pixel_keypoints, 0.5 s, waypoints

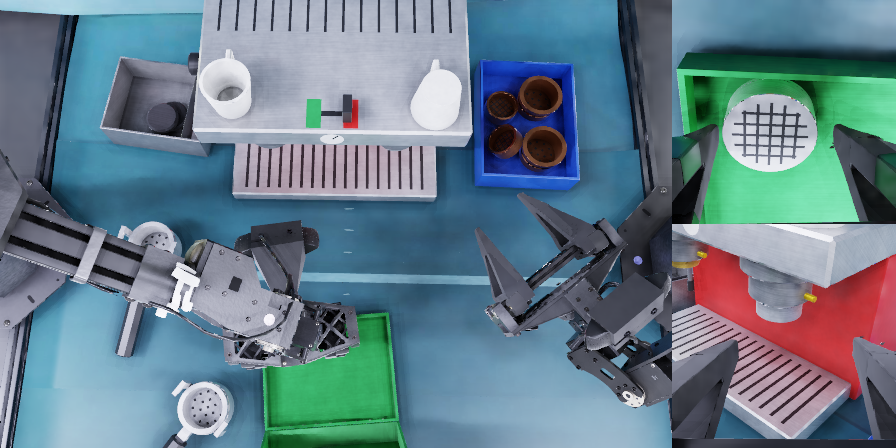R 182 -5 644, -61 -77 19, 79 -61 8, 55. L -51 150 759, 2 27 96, 99 -14 2, 54. Camera 801, -1 -27 -96

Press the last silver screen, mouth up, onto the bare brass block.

R822647436695577444740492459 L449661505488668505427681504
